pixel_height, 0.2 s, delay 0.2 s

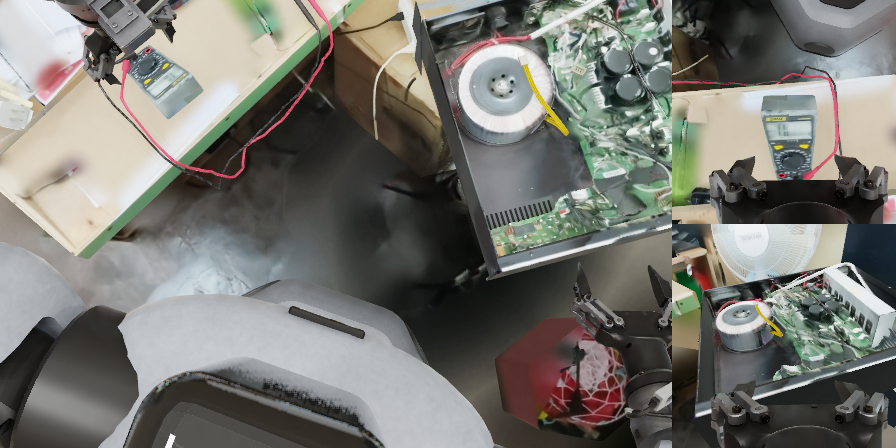R 360 861 76, 4 59 81, 100 -1 -4, 90. L -263 874 361, 0 100 0, -75 1 -67, 89. Camera 1002, 0 99 15, 100 0 0

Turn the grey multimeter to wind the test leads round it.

L156072089499499500501
